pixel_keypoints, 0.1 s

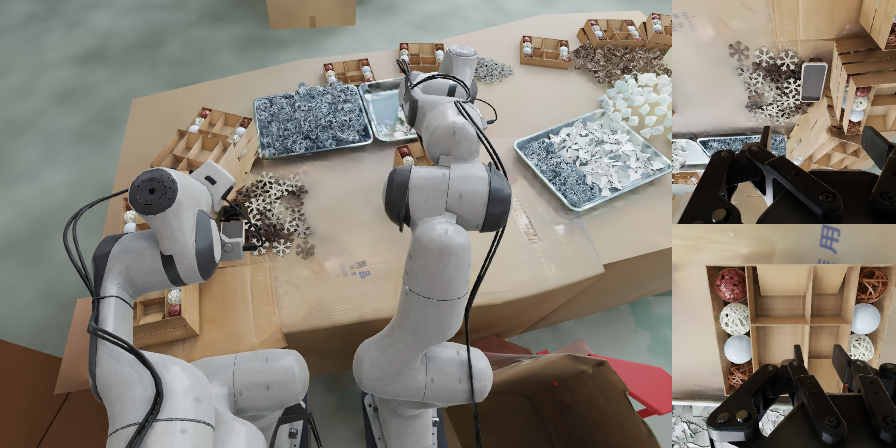R 304 -235 1241, 0 53 84, -96 23 -14, 35. L -264 -12 888, -3 10 99, -100 8 -4, 88. Camera 1125, -2 -54 -84

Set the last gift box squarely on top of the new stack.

R610318452611362456591368455
